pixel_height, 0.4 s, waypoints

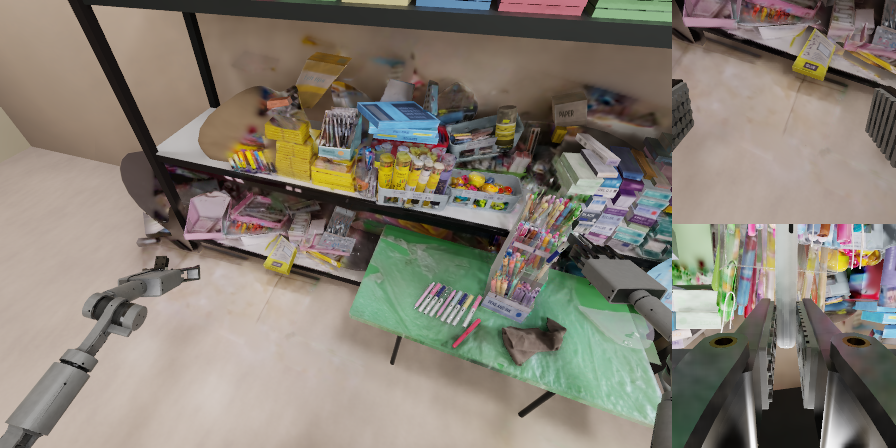R 595 598 537, 3 24 97, -100 0 4, 10. L -443 726 553, 0 66 75, 100 -2 1, 81. Base. Camera 957, -1 71 71, 100 1 0

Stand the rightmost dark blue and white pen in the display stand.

R556265258501500500490 L183269230500500500500 B500500500
